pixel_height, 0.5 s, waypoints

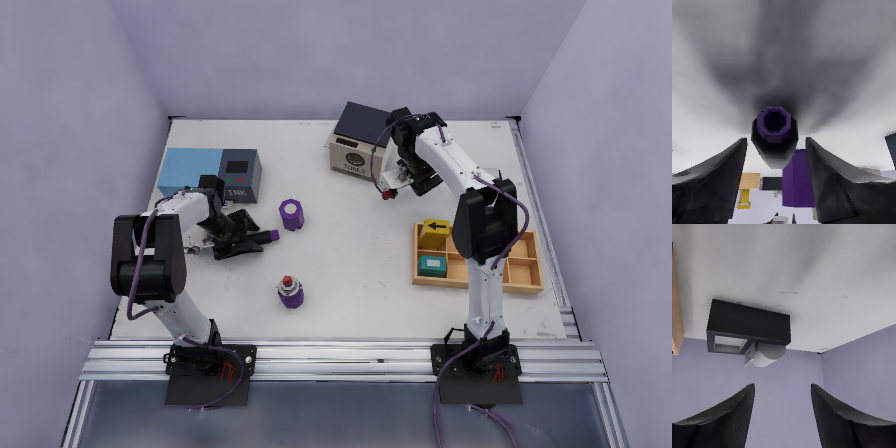R 265 821 595, 44 87 22, -42 -2 91, 58. L -220 940 452, 25 97 5, -25 1 97, 59. Camera 957, -1 88 47, 100 1 0

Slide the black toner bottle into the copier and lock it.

R442168137500500500499 L255240016501501501501
